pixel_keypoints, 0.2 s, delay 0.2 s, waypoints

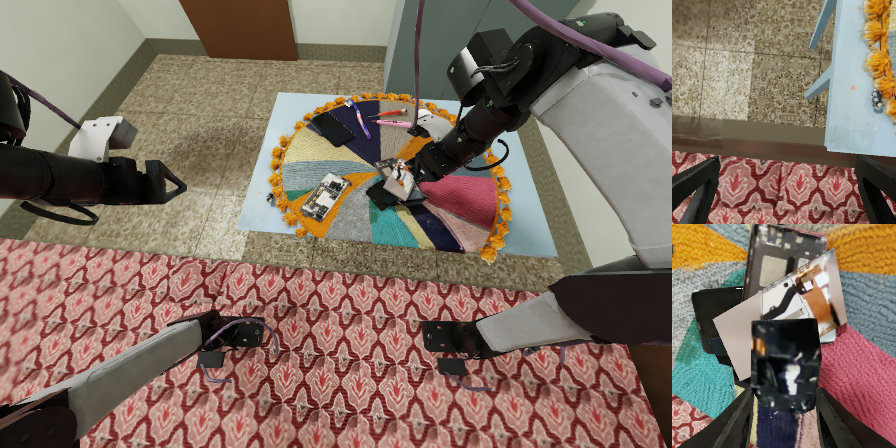R 205 -116 430, -13 25 96, 86 -46 23, 41. L -339 -68 353, 4 -8 100, 100 -2 -4, 90. Camera 459, -2 -36 -93

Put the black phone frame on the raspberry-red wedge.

R632371503581432504599418500
